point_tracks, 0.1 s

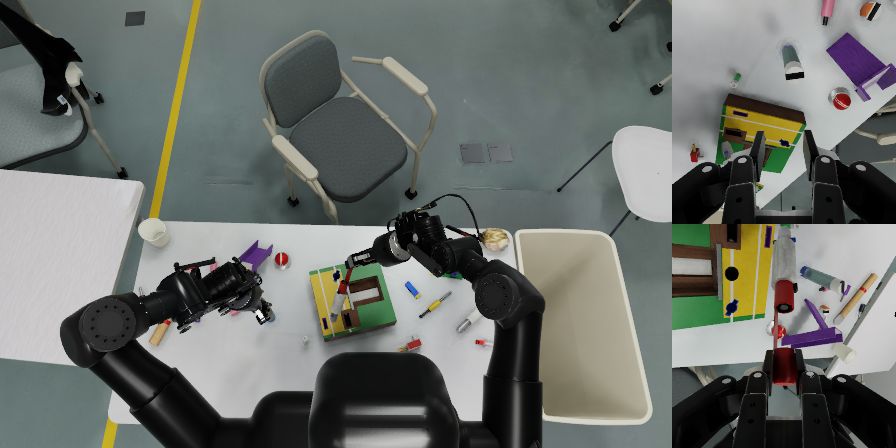R 42 97 1160, -60 29 75, -76 10 -64, 22. L -177 183 1133, 18 25 95, -53 -79 30, 36. Camera 1372, 0 -41 -91
0: (385.6, 251.0, 1.070)
1: (358.9, 261.9, 1.173)
2: (346.6, 264.5, 1.147)
10: (244.8, 294.5, 1.018)
11: (257.2, 289.9, 1.141)
12: (268.5, 309.5, 1.124)

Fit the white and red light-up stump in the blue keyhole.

0: (383.6, 248.7, 1.071)
1: (352.5, 258.8, 1.166)
2: (347.1, 261.2, 1.153)
10: (244.8, 294.5, 1.018)
11: (257.2, 289.9, 1.141)
12: (268.5, 309.4, 1.124)
